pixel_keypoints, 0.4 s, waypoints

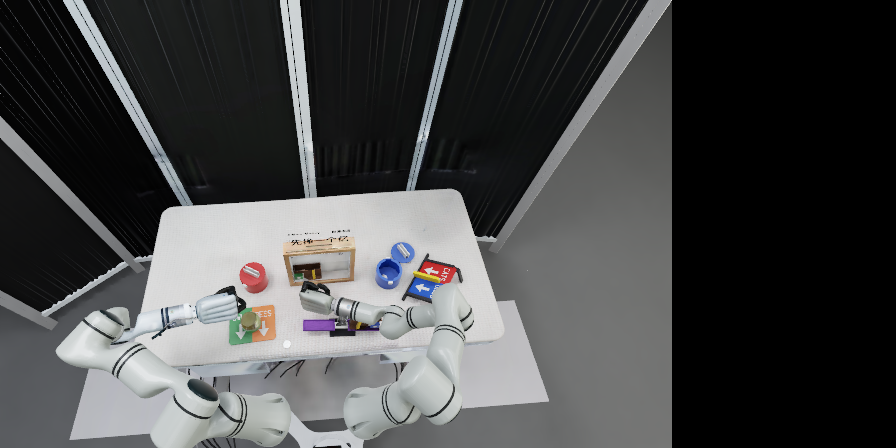R -71 203 1263, -1 -25 97, -98 18 3, 19, tips -15 98 107, -32 116 133, -29 87 77, -41 86 60, -60 81 54. L -308 220 1143, 9 4 100, 99 11 -9, 19, tips 16 95 109, 41 112 136, 36 84 80, 49 85 63, 64 81 53. Camera 1233, -1 -55 -83

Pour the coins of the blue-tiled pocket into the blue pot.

R483637468489610471480612471t500500500i500500500l500500500 L382620500403611500393609500t500500500i500500500l500500500
